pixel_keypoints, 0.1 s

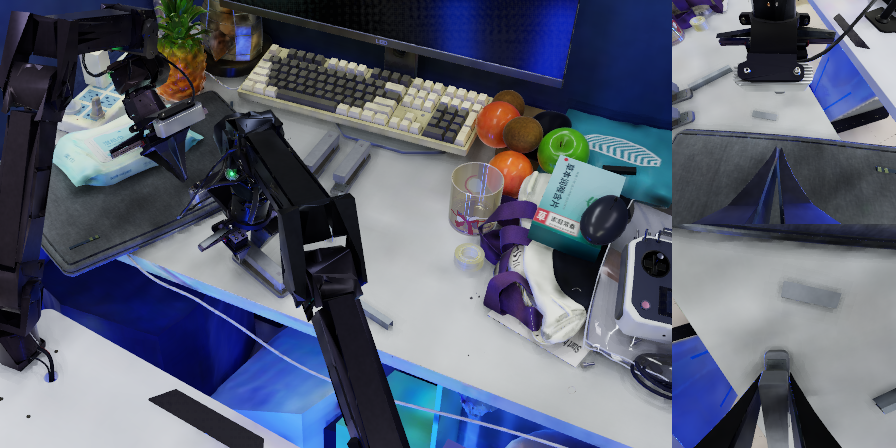R -135 43 1416, -13 63 77, 74 -45 50, 22. L -236 -76 1455, 47 88 10, -75 45 -49, 0. Camera 1024, 0 -73 -69

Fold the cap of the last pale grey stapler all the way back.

R415461499402546501420531498 L310323500342430500353422500
